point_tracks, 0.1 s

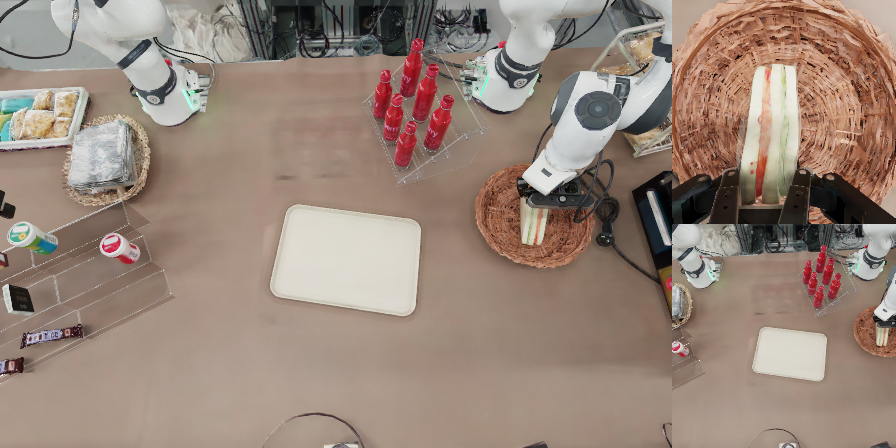R 516 -65 928, 22 39 90, -96 -5 26, 37. Camera 950, -4 -37 -93
0: (552.1, 175.0, 0.820)
1: (549.7, 199.2, 0.920)
2: (525.3, 198.4, 0.935)

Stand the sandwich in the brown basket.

0: (553.1, 175.2, 0.822)
1: (542.8, 199.0, 0.927)
2: (534.2, 198.8, 0.932)
